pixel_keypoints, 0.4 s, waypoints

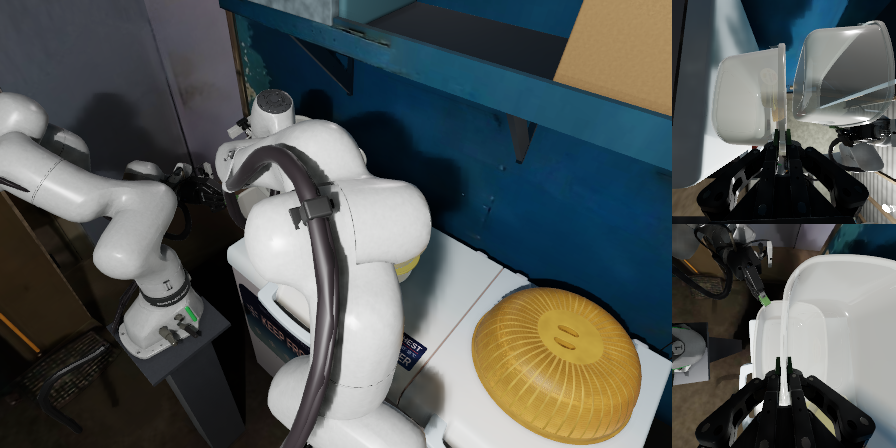R -182 -122 1120, -19 34 92, 69 -62 37, 12. L -322 -76 1316, 98 18 -13, 4 -70 -71, 13. Camera 1014, 0 -71 -70

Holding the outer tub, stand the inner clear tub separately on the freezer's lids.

R488375591481404590486397583 L364455500398460504400468496
